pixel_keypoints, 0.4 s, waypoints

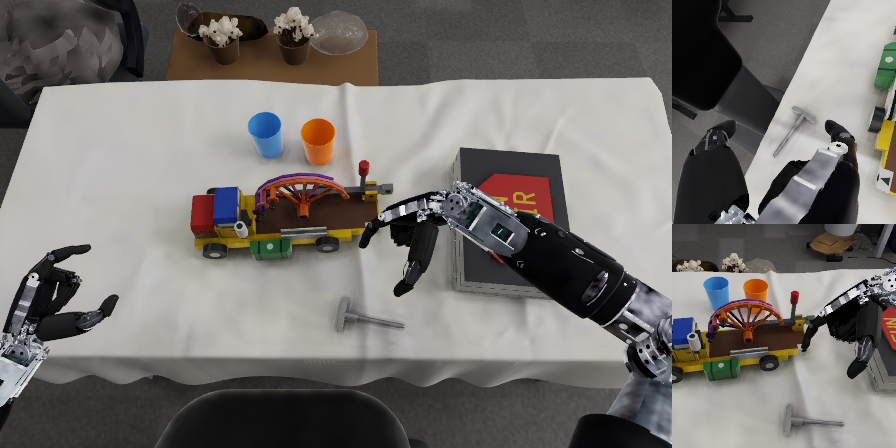R 65 58 659, -52 77 36, -42 -60 68, 91, tips 30 -20 144, 19 93 140, 2 26 75, -14 30 76, -32 34 79. L -333 71 629, 88 -47 8, -47 -88 -3, 69, tips -16 3 143, -7 93 137, 6 33 70, 22 35 69, 39 39 69. Camera 772, 0 -42 -91

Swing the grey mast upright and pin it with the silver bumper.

R558462498544601515518534522 L183638500247531500279621500t500500500i500500500
